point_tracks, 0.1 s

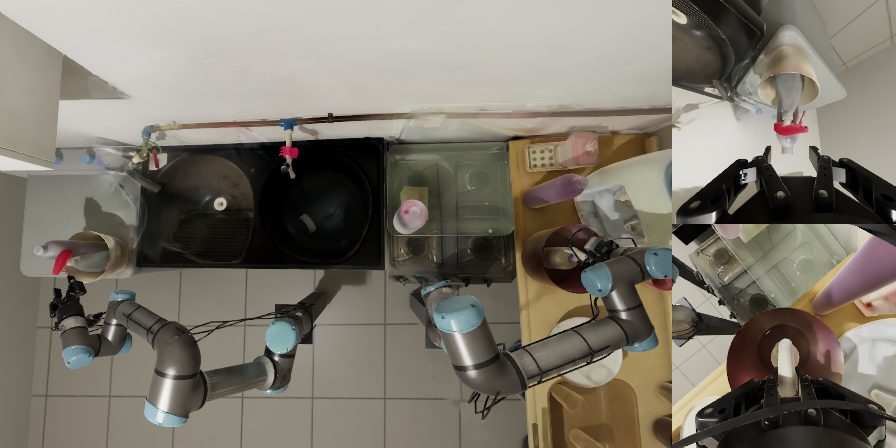R 799 113 1158, 9 7 99, 61 -79 0, 28. L -959 212 1275, -55 -66 52, -75 66 5, 63. Camera 1531, -9 -8 -99
0: (610.0, 260.5, 1.039)
1: (580.5, 265.3, 1.158)
2: (589.7, 253.5, 1.158)
10: (69.8, 310.7, 1.213)
11: (55.7, 291.9, 1.277)
12: (72.5, 276.4, 1.273)

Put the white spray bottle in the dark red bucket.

0: (611.2, 260.6, 1.033)
1: (584.1, 262.0, 1.152)
2: (588.0, 256.9, 1.152)
10: (69.7, 310.7, 1.212)
11: (55.7, 291.9, 1.277)
12: (72.5, 276.4, 1.273)
